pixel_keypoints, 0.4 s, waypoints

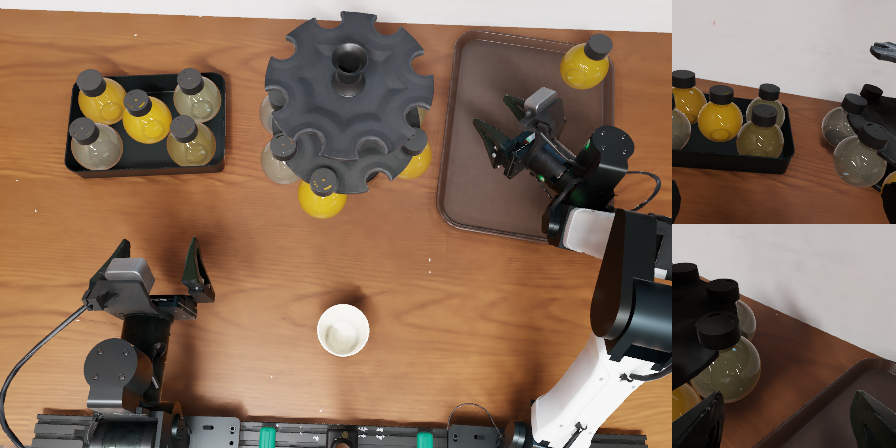R 245 -169 869, -61 -70 38, 79 -59 18, 60. L -231 32 739, 2 -91 40, 99 -4 -14, 93. Camera 905, 2 -33 -94

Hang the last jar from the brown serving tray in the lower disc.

R768362529716283554766277542 L311671500367534500286538500
